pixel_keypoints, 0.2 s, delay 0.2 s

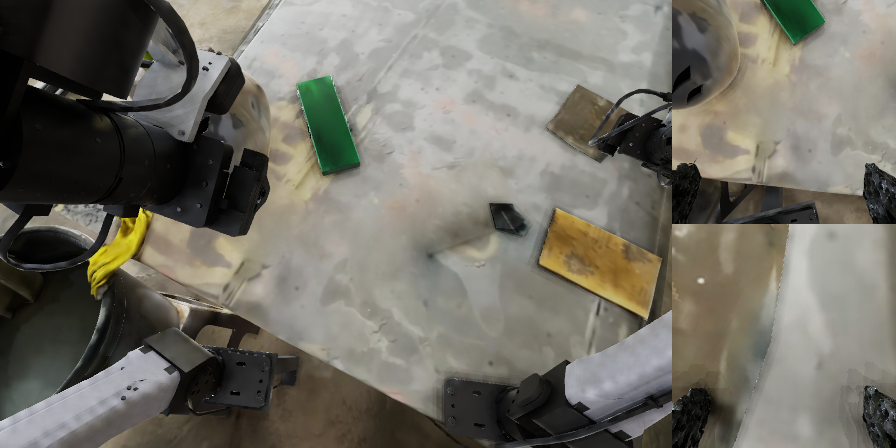R 534 -130 601, 21 -9 97, 89 43 -15, 88. L -116 -45 329, 20 -4 98, 93 31 -18, 93. Camera 552, -6 -37 -93

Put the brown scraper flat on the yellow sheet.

R821344496749342494806379491 L284407499437459499335409501
